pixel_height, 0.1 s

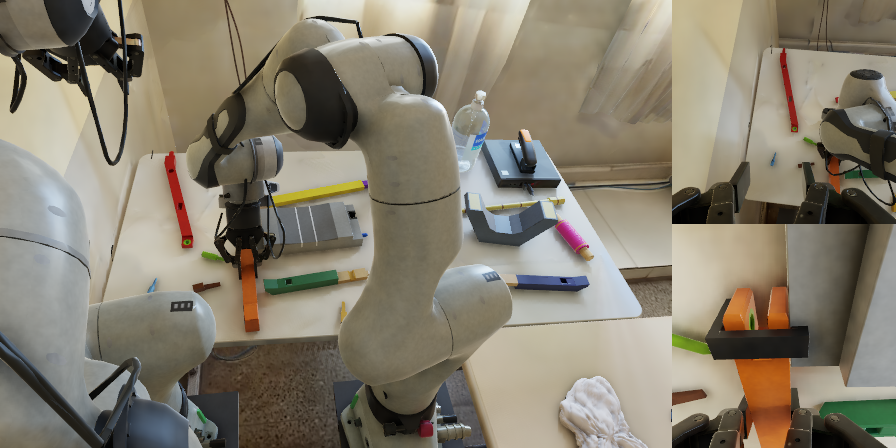R -140 901 653, 8 86 -51, 99 0 17, 31. L -299 391 597, -9 90 42, 98 0 21, 48. Camera 922, 5 74 67, 100 -7 0

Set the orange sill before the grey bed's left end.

R248273021500500500475 L105086531500500500501
